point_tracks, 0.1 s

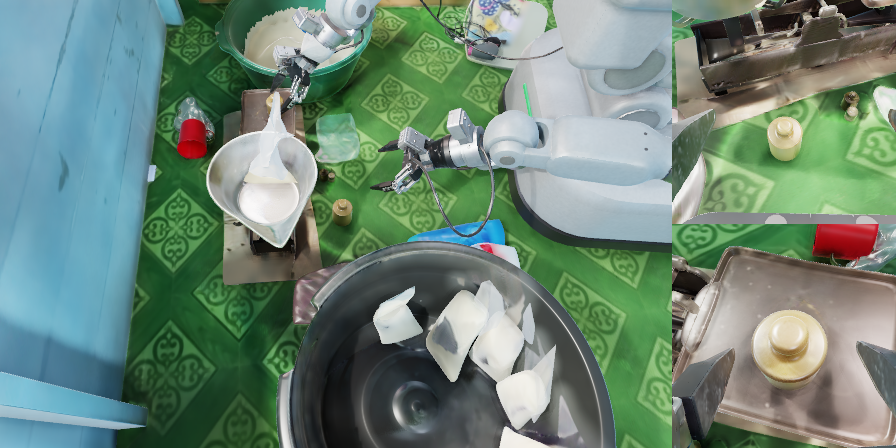R -154 -315 1108, -61 56 56, -35 -83 44, 78. L 86 -123 962, -80 12 59, 22 -86 46, 101. Camera 1015, 1 -47 -88
0: (302.8, 66.2, 1.040)
1: (282.0, 115.5, 1.086)
2: (270.8, 88.5, 1.129)
10: (423.7, 158.0, 0.891)
11: (379.1, 148.0, 0.990)
12: (369.6, 191.7, 0.934)

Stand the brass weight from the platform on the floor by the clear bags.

0: (301.5, 69.2, 1.044)
1: (281.0, 118.3, 1.089)
2: (269.7, 91.5, 1.132)
